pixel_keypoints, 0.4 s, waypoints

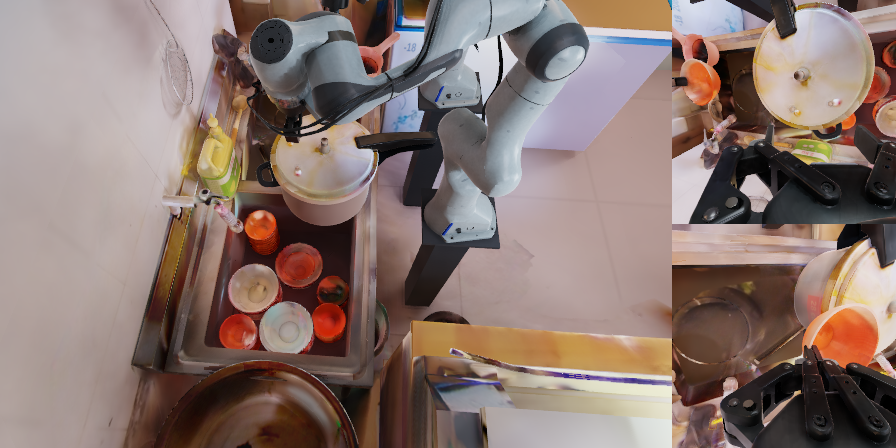R -14 -510 1257, -9 78 62, -10 61 -79, 3. L -83 -248 1000, 5 9 99, -13 99 -9, 87. Camera 1211, 1 -46 -89

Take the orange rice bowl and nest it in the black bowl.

R518160606515219601515222607 L457310499461373500467307499
